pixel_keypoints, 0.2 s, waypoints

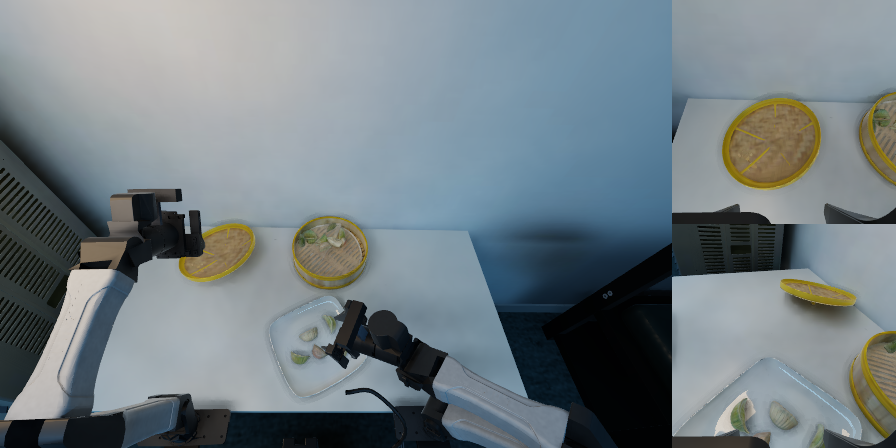R -9 273 736, -83 -8 55, 40 -77 50, 74. L -359 54 710, -4 -16 99, 100 -1 4, 74. Camera 893, 3 -63 -77

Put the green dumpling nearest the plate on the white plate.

R555694510502688515521637508 L324554500
